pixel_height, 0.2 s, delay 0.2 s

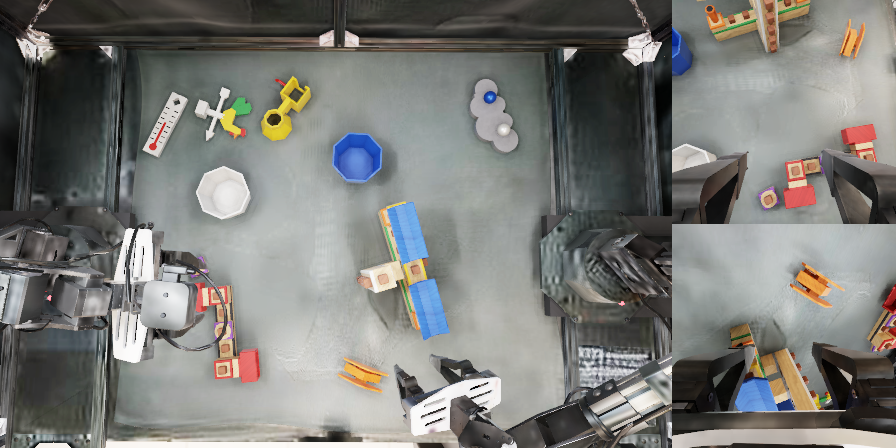R 134 744 -156, -37 89 25, -93 -34 -18, 56. L -182 622 -30, 52 85 -3, -6 0 -100, 56. Camera 864, 1 100 10, 100 -1 0

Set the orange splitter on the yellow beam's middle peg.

R404382106527450499501 L162268268500494494501
